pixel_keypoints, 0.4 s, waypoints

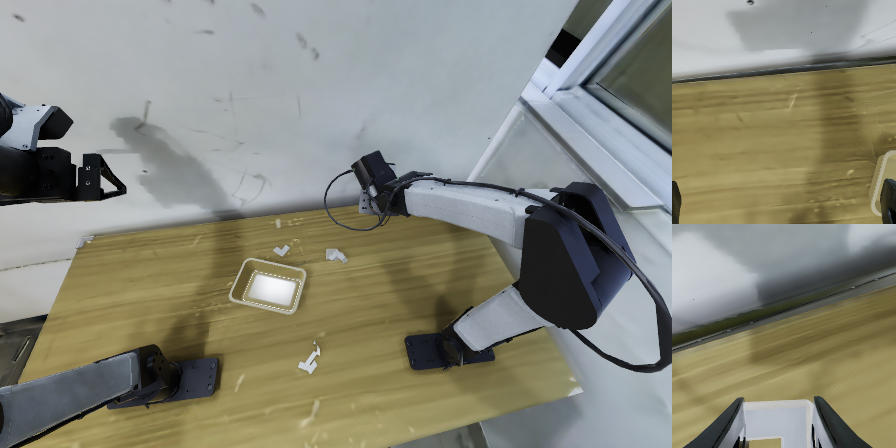R 118 -62 669, 9 -8 99, 99 9 -9, 34. L -407 -55 378, -9 9 99, 99 -7 9, 98. Camera 623, 5 -54 -84

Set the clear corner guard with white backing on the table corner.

R604454609578459586591458596 L147412500
